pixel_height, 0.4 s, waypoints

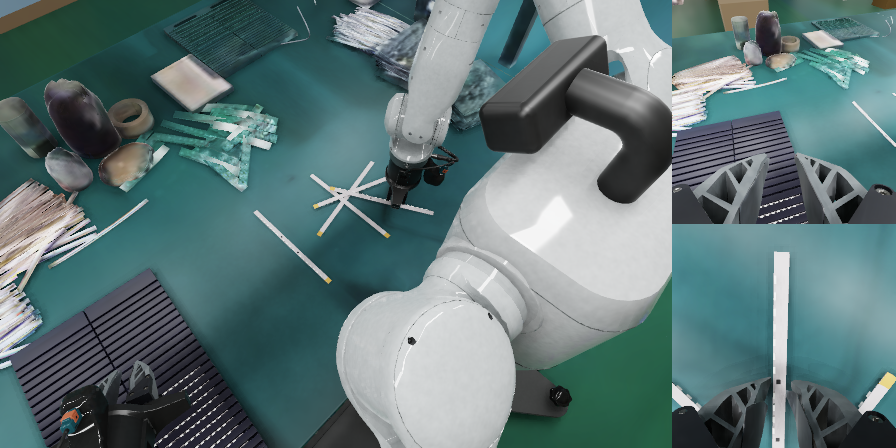R 129 777 528, -4 100 0, -27 -1 -96, 18. L -258 543 107, -32 58 74, 92 0 40, 19. Camera 798, 0 86 51, 100 0 0

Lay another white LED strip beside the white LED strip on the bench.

R393202012501500500499 L127374255500500500499
